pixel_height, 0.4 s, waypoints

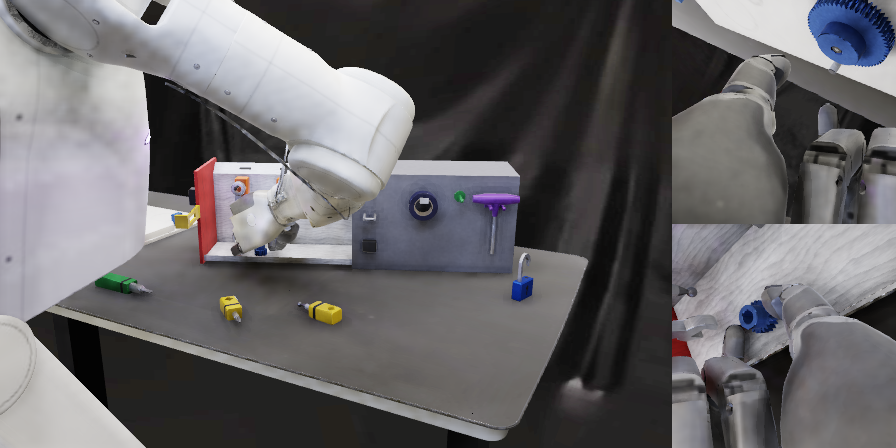R -136 368 1074, -4 53 85, 100 1 4, 27, tips -43 -82 196, -40 -115 195, -23 -77 97, -3 -80 91, 15 -86 82. L -524 332 1385, 63 78 0, 0 0 100, 41, tips -46 74 199, -44 123 199, -20 77 100, 0 78 93, 19 82 85. Camera 397, 0 29 96, 100 0 0

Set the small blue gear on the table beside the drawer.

R260246028501500500473t504491496i503508497m500500500l500500500 L103186065500500500503t500500500i500500500
